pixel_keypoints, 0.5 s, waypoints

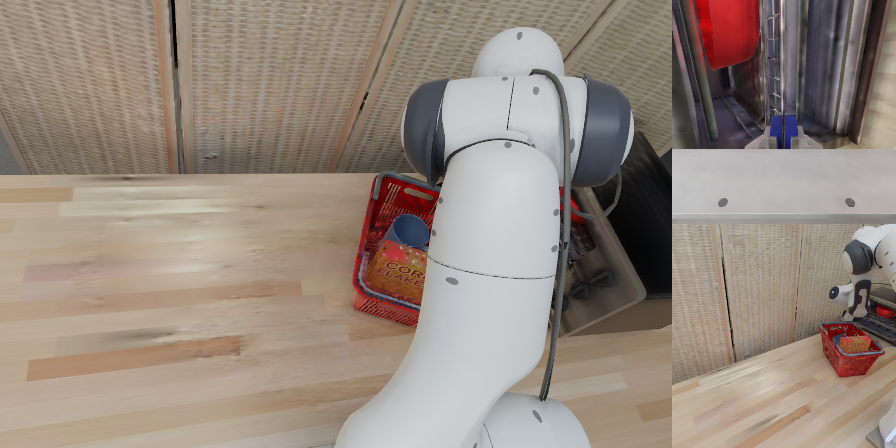R 430 -128 1045, 72 27 64, -68 46 56, 0. Camera 806, 24 -54 -81

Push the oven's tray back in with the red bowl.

R647381483679408484663421492
